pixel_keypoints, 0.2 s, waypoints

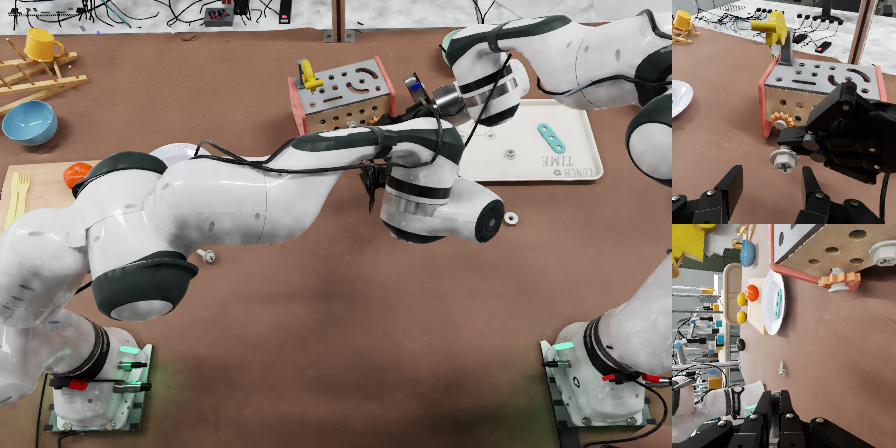R 62 -176 1040, -89 35 30, 40 27 88, 10. L 82 -130 980, -42 -37 83, 86 -46 22, 52. Camera 1049, -2 -44 -90

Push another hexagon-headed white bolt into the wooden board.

R574347488521375484524381477 L568432499553396500522419499
